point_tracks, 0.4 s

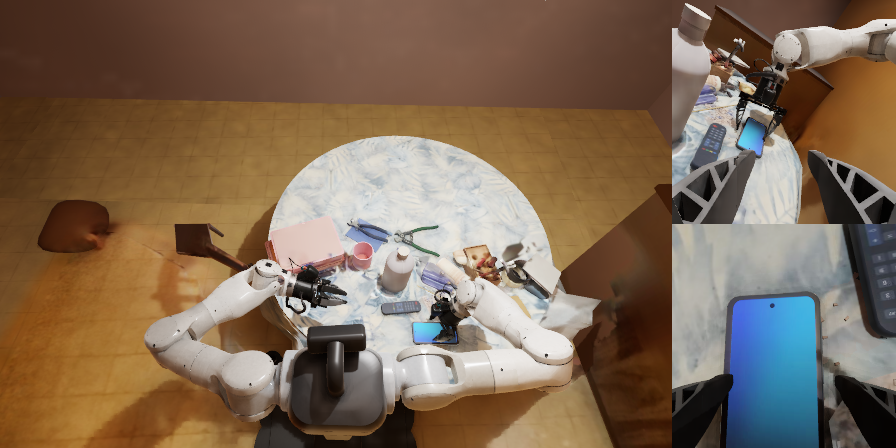R 358 376 1316, -34 63 70, 3 -74 68, 81. L 20 236 1165, 96 26 8, -4 41 -91, 40. Camera 1337, -1 -54 -84
0: (454.5, 313.5, 1.233)
1: (437.6, 342.1, 1.282)
2: (433.4, 316.0, 1.351)
10: (305.8, 288.8, 1.156)
11: (342.0, 303.9, 1.138)
12: (342.5, 292.6, 1.192)

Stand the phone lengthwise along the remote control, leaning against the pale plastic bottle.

0: (454.5, 314.0, 1.236)
1: (437.7, 342.8, 1.285)
2: (433.5, 316.3, 1.354)
10: (305.8, 288.8, 1.156)
11: (342.1, 303.9, 1.137)
12: (342.6, 292.6, 1.192)
